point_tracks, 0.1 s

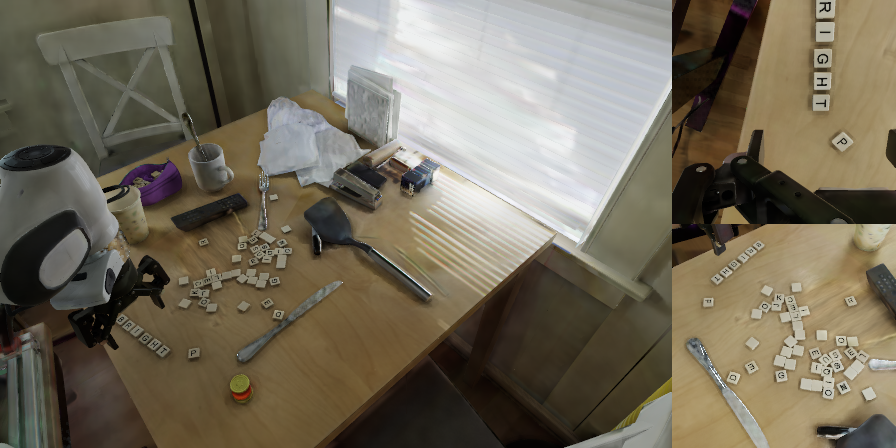R -327 167 730, 1 71 71, 56 -59 58, 88. Camera 732, -1 -71 -70
0: (111.2, 280.4, 0.646)
1: (109.3, 350.0, 0.699)
2: (163.6, 302.7, 0.762)

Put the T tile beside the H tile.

0: (114.7, 279.2, 0.646)
1: (113.1, 349.2, 0.699)
2: (166.9, 301.9, 0.762)
